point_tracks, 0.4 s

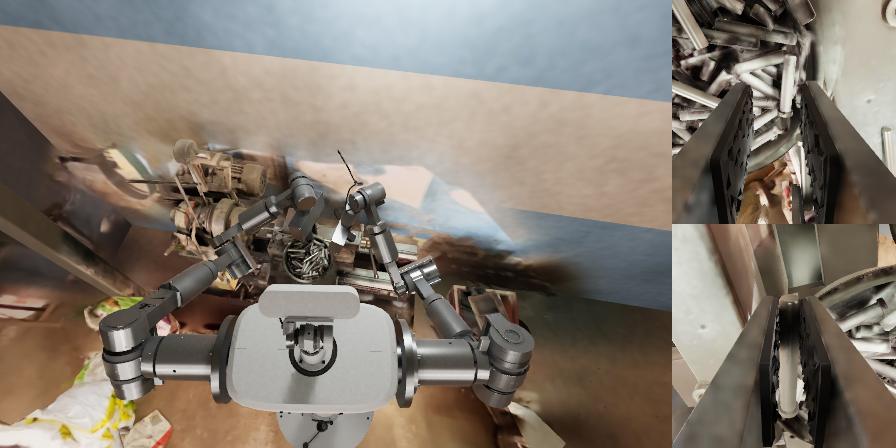R 1 71 1298, -19 43 88, -35 81 -47, 7. L -88 39 1282, 7 54 84, 42 -78 46, 19. Camera 1414, 1 -51 -86
0: (342.8, 229.4, 1.193)
1: (337.4, 239.8, 1.305)
2: (334.9, 245.8, 1.292)
10: (307.9, 216.8, 1.181)
11: (314.8, 230.5, 1.291)
12: (310.1, 238.7, 1.273)

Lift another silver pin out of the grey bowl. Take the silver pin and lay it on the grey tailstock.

0: (346.2, 228.3, 1.203)
1: (340.2, 239.6, 1.313)
2: (338.5, 244.0, 1.304)
10: (307.3, 215.9, 1.187)
11: (314.4, 230.0, 1.296)
12: (309.9, 237.7, 1.279)
